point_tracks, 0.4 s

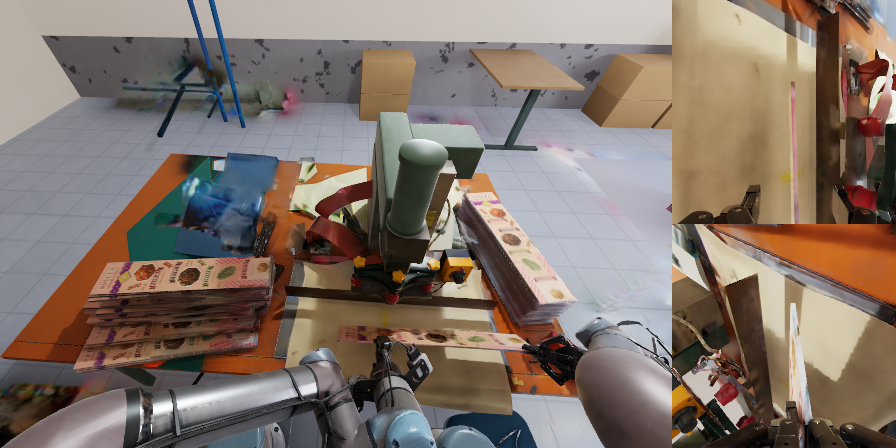R 529 347 779, -72 -2 69, -6 100 -3, 5. L 111 338 738, -1 -1 100, 5 -100 -1, 60. Camera 954, 0 -69 -72
0: (585.5, 365.9, 0.697)
1: (527.7, 345.2, 0.780)
2: (527.4, 354.3, 0.779)
10: (387.2, 379.2, 0.618)
11: (379.1, 338.1, 0.738)
12: (377.4, 368.6, 0.739)

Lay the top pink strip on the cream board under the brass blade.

0: (581.0, 364.9, 0.704)
1: (524.2, 345.4, 0.786)
2: (523.9, 352.7, 0.786)
10: (387.0, 379.1, 0.619)
11: (378.9, 338.2, 0.739)
12: (377.2, 368.6, 0.739)
